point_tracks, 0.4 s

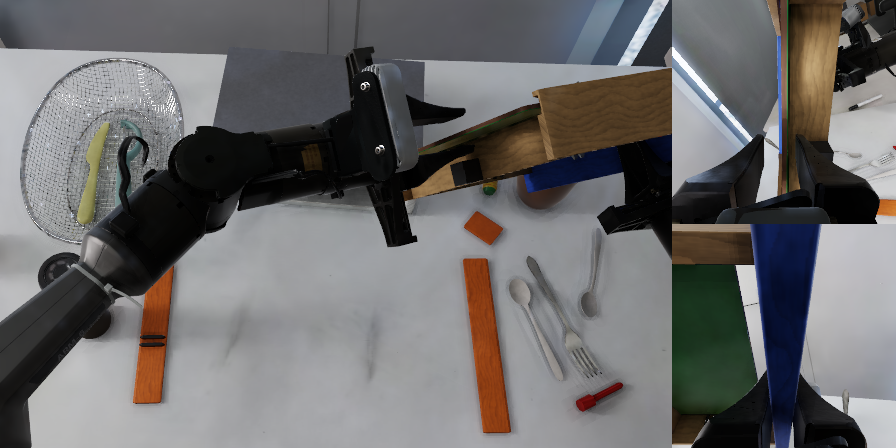R 288 -80 668, -36 -86 37, 90 -20 40, 12. L 100 -78 607, 90 -21 38, 22 97 0, 27. Camera 861, 3 -48 -87
0: (705.8, 249.5, 0.624)
1: (624.5, 142.6, 0.661)
2: (648.7, 137.5, 0.674)
10: (326.4, 158.2, 0.561)
11: (457.6, 161.0, 0.607)
12: (445.6, 108.4, 0.607)

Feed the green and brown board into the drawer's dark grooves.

0: (706.2, 249.3, 0.623)
1: (629.7, 141.0, 0.663)
2: (644.9, 137.8, 0.671)
10: (298.3, 162.8, 0.558)
11: (431.8, 167.6, 0.605)
12: (419.8, 113.4, 0.605)
